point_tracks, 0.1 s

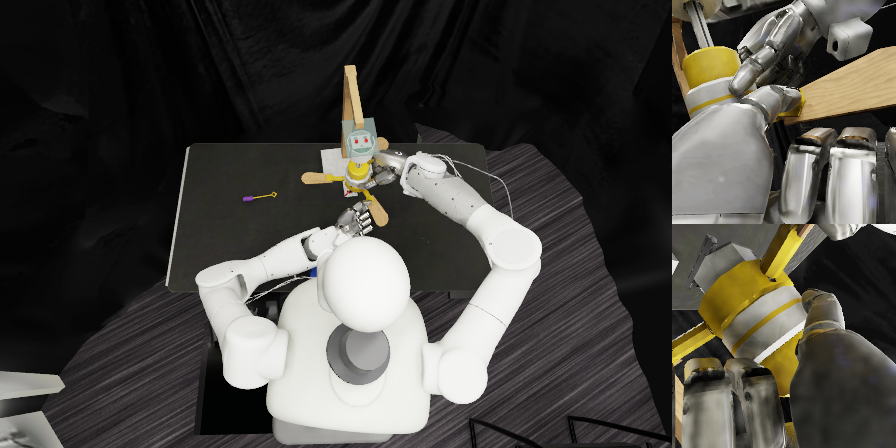R 76 -153 1138, -69 38 62, 18 92 -36, 77, tips -52 -59 203, -50 -149 201, -17 -80 100, 3 -81 93, 21 -87 83. L 112 -74 1137, 61 -63 -47, 64 5 76, 5, tips -29 96 191, -30 109 193, -13 80 100, 8 81 93, 26 87 83. Camera 1275, 1 -35 -94
0: (390.2, 156.3, 1.064)
1: (357.2, 161.9, 1.156)
2: (363.5, 188.7, 1.121)
3: (-0.052, -0.059, 0.203)
4: (-0.050, -0.149, 0.201)
5: (-0.017, -0.080, 0.100)
6: (0.003, -0.081, 0.093)
7: (0.021, -0.087, 0.083)
10: (347.6, 224.7, 1.194)
11: (373.9, 200.7, 1.146)
12: (369.4, 199.9, 1.127)
13: (-0.029, 0.096, 0.191)
14: (-0.030, 0.109, 0.193)
15: (-0.013, 0.080, 0.100)
16: (0.008, 0.081, 0.093)
17: (0.026, 0.087, 0.083)

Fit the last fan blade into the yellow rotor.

0: (390.2, 156.3, 1.064)
1: (358.6, 167.8, 1.148)
2: (362.0, 182.6, 1.129)
3: (-0.052, -0.058, 0.203)
10: (344.4, 224.3, 1.179)
11: (372.7, 200.7, 1.146)
12: (369.8, 199.5, 1.129)
13: (-0.029, 0.095, 0.192)
